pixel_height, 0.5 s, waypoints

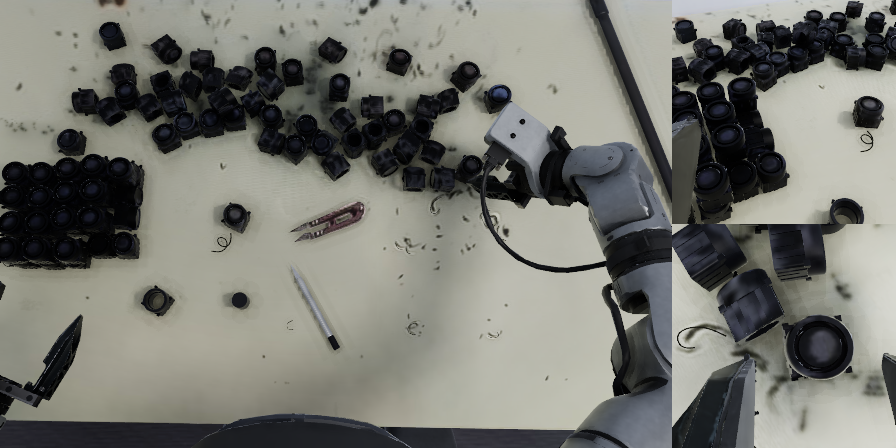R 187 679 244, -52 79 34, 57 2 82, 47. L -285 544 53, 35 26 90, 93 -1 -36, 80. Camera 731, 0 97 24, 100 0 0

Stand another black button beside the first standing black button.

R471171016500501500501 L035310187
